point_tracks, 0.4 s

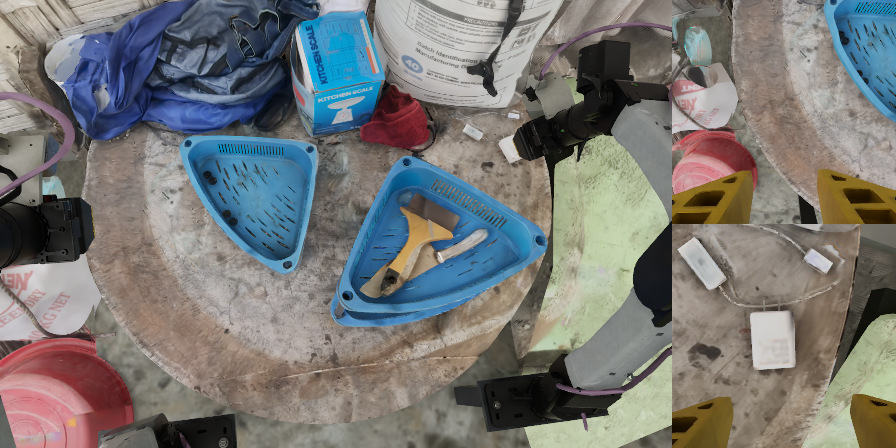R 373 -158 864, -7 0 100, 92 -39 6, 61. L -317 -1 541, -11 -11 99, 99 -7 10, 33. Camera 832, 7 -33 -94
0: (578.3, 123.6, 0.744)
1: (520.5, 146.1, 0.861)
2: (560.0, 129.4, 0.866)
10: (-4.1, 237.2, 0.422)
11: (83.5, 221.3, 0.544)
12: (34.6, 224.4, 0.538)

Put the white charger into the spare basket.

0: (569.9, 124.3, 0.764)
1: (514.0, 146.0, 0.881)
2: (552.9, 128.8, 0.886)
10: (-3.9, 237.4, 0.422)
11: (83.8, 221.5, 0.544)
12: (34.7, 224.6, 0.538)
